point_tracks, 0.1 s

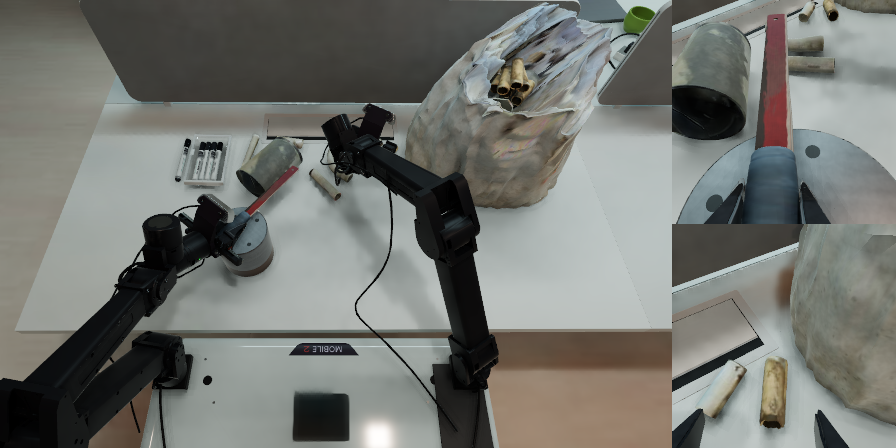R 110 -206 1008, 47 -37 80, 84 46 -28, 53. L -214 -1 864, 54 -41 74, 79 55 -27, 26. Camera 879, 1 -51 -86
0: (359.7, 152.4, 0.911)
1: (367.4, 135.9, 1.018)
2: (392.9, 147.7, 0.997)
10: (191.9, 249.2, 0.775)
11: (244.3, 229.6, 0.858)
12: (228.9, 217.8, 0.870)

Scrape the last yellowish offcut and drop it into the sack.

0: (360.0, 161.1, 0.947)
1: (369.1, 145.0, 1.054)
2: (393.5, 157.8, 1.031)
10: (193.1, 252.4, 0.779)
11: (242.1, 231.5, 0.865)
12: (235.6, 226.4, 0.871)
